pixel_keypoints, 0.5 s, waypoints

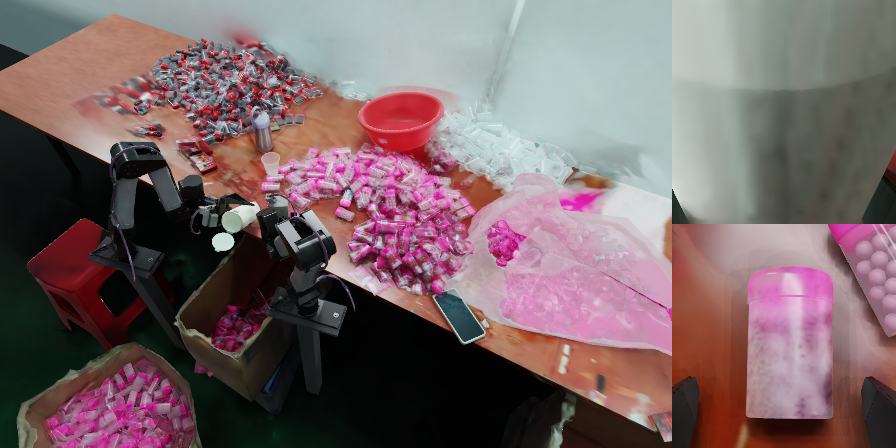R -186 23 1433, -6 -36 93, 100 -5 4, 69. L -293 -33 1427, 96 27 -11, -23 94 27, 63. Camera 1155, 0 -63 -78

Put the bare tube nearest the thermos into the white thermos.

R444533502434512502457510502 L380471500412495496415477504
